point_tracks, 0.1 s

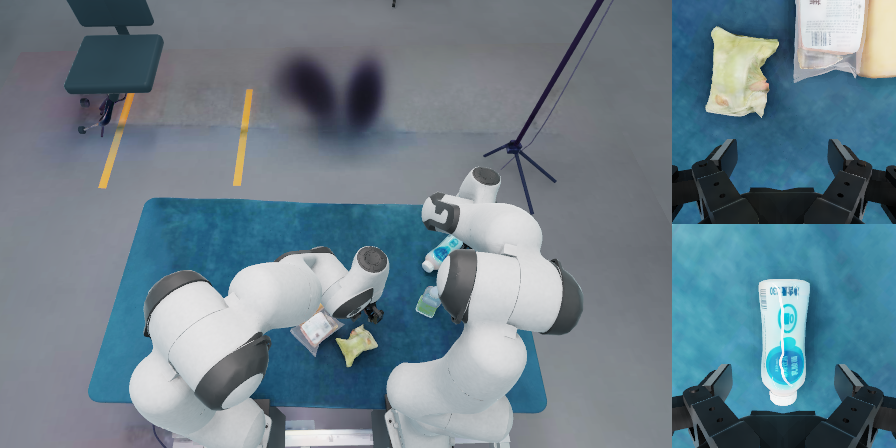R 365 44 1284, -2 50 87, 67 65 -36, 85. L 75 243 1181, -2 50 86, -62 -68 39, 76. Camera 1265, 1 -50 -87
0: (462.3, 218.6, 1.180)
1: (438.8, 227.2, 1.303)
2: (464.4, 249.1, 1.265)
10: (364.9, 292.7, 1.078)
11: (351.2, 295.1, 1.200)
12: (372.4, 320.1, 1.163)

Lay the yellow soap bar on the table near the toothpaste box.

0: (462.3, 218.6, 1.180)
1: (438.8, 227.2, 1.302)
2: (464.5, 249.1, 1.265)
10: (352.8, 287.4, 1.087)
11: (339.6, 289.4, 1.211)
12: (362.7, 316.2, 1.170)
